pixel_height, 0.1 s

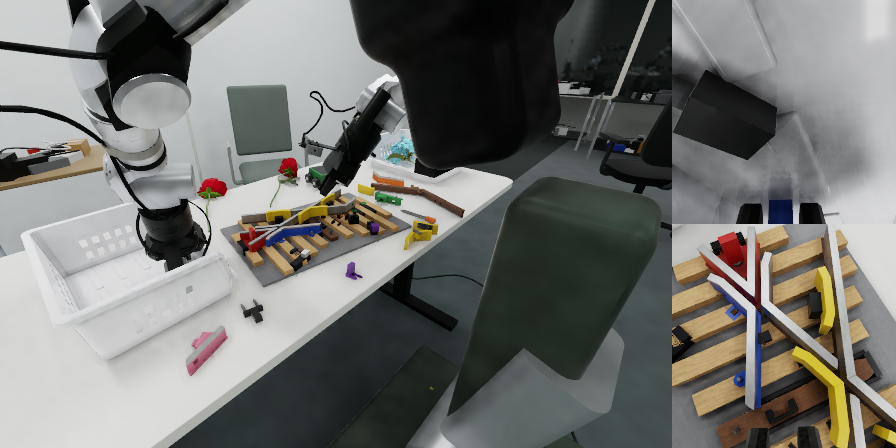R -32 320 776, -59 80 -12, -21 -1 98, 17. L -373 422 621, -19 91 37, -89 0 -46, 21. Camera 447, 0 48 88, 100 0 0

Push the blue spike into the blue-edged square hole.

R324191127500500500499 L181255025500500500496
